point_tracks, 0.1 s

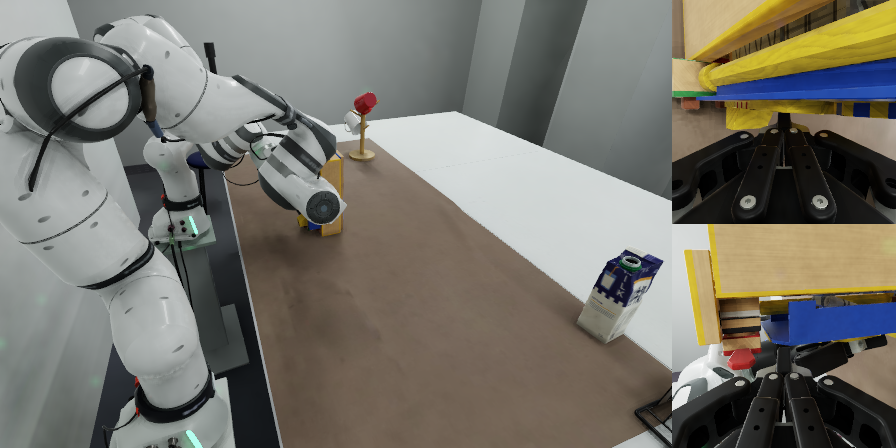R -91 -125 1024, -19 -28 94, 6 95 29, 0. L -113 -44 1128, 54 84 0, 25 -16 -95, 0. Camera 647, 0 -85 -53
0: (308.8, 187.9, 0.911)
1: (303.6, 176.6, 1.021)
2: (304.2, 183.6, 1.027)
10: (279.5, 177.6, 1.129)
11: (300.6, 209.3, 1.119)
12: (299.5, 210.6, 1.138)

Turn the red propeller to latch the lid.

0: (308.6, 186.8, 0.907)
1: (303.4, 175.6, 1.017)
2: (304.0, 182.6, 1.023)
10: (279.6, 177.5, 1.129)
11: (300.6, 209.2, 1.119)
12: (299.6, 210.4, 1.138)
